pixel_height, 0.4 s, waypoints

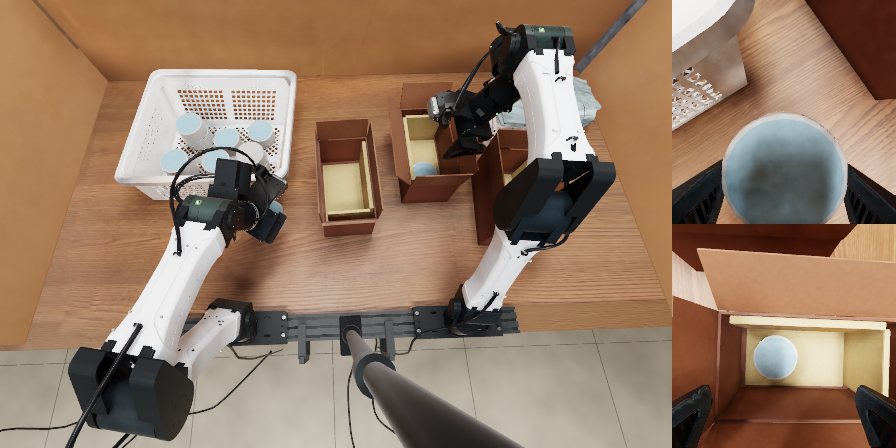R 240 589 417, -40 92 1, -8 -5 100, 90. L -159 672 260, 18 92 35, 85 4 -53, 72. Camera 790, 0 94 34, 100 0 0

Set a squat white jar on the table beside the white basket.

R443136203499502506501 L274230078498508497459
